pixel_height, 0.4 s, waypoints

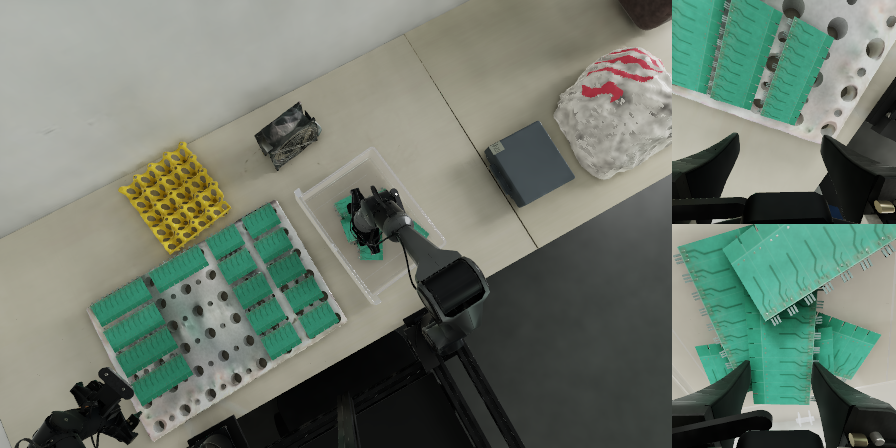R 65 1069 162, -13 99 -3, 31 1 -95, 60. L -468 983 -245, 1 100 -1, 78 -1 -63, 82. Camera 1111, 0 99 15, 100 0 0

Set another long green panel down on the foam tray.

R348235083488499528489 L122403128500500500499
